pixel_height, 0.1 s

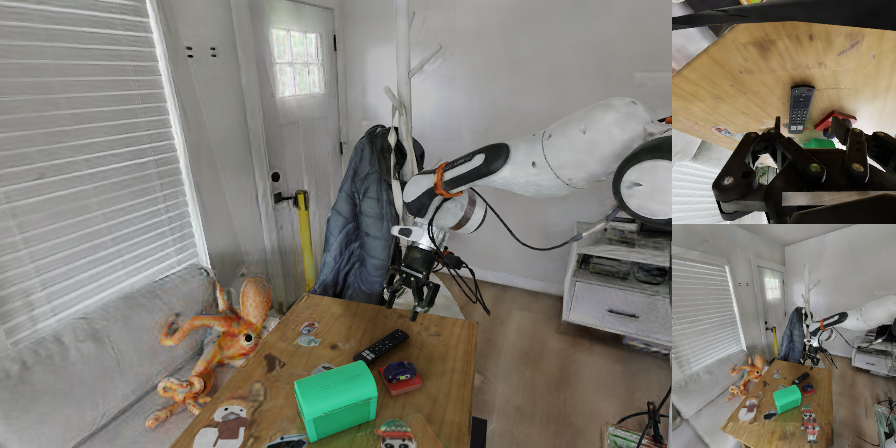R 122 527 750, -38 87 -33, 63 -1 -78, 71. Camera 597, -2 36 93, 100 6 0

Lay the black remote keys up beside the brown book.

R401297117513501487515
